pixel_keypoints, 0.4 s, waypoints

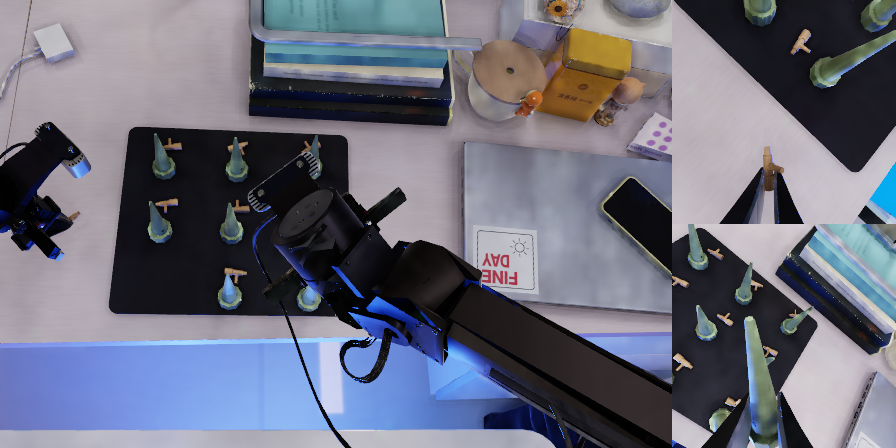R -18 -4 741, -23 -35 91, 80 -60 -3, 17. L -328 -2 817, 33 19 93, 71 60 -37, 7. Camera 849, 11 -38 -92

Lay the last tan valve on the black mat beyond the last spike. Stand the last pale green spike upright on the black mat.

R441602488415509477433496478 L149478502240522495234503494
